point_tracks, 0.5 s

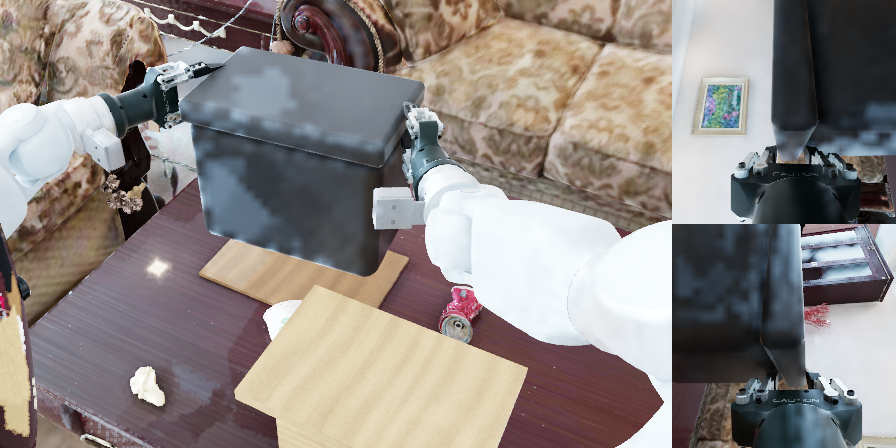R 99 -150 985, -15 -57 81, 4 -82 -57, 39. L -180 -226 1075, 77 -41 50, -3 76 65, 37. Camera 937, 0 -75 -66
0: (427.9, 160.1, 0.888)
1: (404.4, 136.6, 1.002)
2: (408.3, 99.0, 0.969)
10: (149.6, 102.4, 1.015)
11: (221.0, 93.9, 1.093)
12: (217.9, 60.7, 1.056)

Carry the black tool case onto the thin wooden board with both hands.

0: (416.4, 170.4, 0.937)
1: (396.2, 134.6, 1.039)
2: (397.4, 122.6, 1.028)
10: (151.9, 115.3, 1.059)
11: (219.5, 94.9, 1.124)
12: (218.1, 83.9, 1.111)
